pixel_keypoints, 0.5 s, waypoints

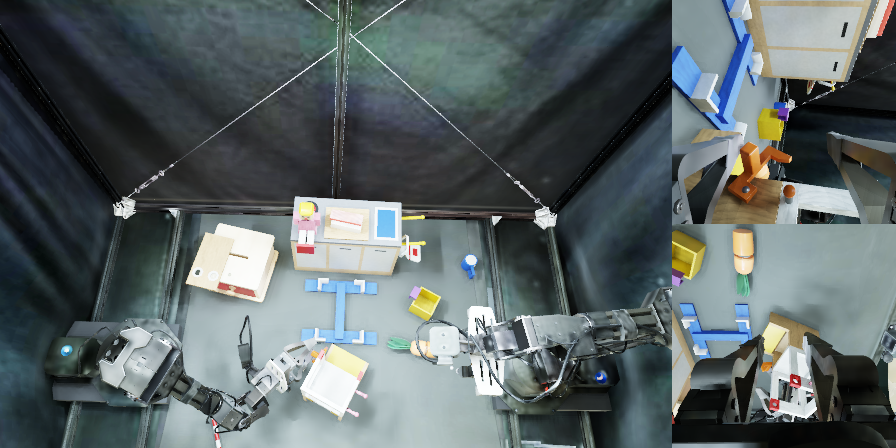R 236 261 939, -28 42 87, -3 90 -44, 31. L -56 287 1134, 66 -58 47, 10 -55 -83, 65. Camera 1245, 2 -44 -90

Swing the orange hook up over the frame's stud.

R656686498620682499623728496 L439745498477680490476695493
